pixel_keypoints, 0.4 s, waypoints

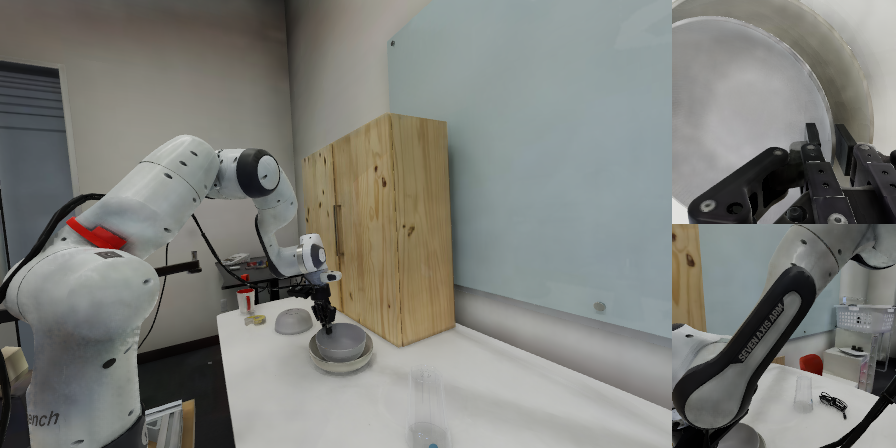R -31 379 964, 20 98 -5, -57 16 81, 17. Camera 498, -6 -100 -5

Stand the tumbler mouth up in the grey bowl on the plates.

R485574500493625492487624490
